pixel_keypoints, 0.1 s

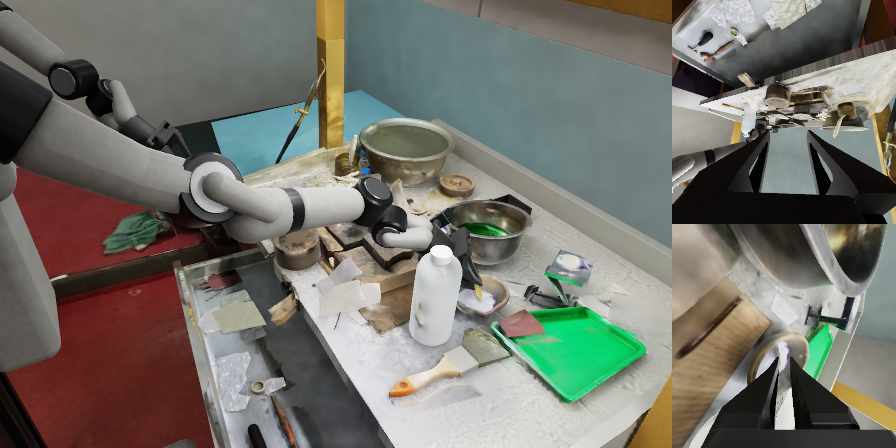R 243 102 885, 71 60 36, 68 -49 -54, 13. L -284 -101 961, 72 59 36, 3 -54 84, 46. Camera 839, 0 -82 -57

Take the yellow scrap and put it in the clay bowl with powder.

R593527500 L299360500357409502348435497
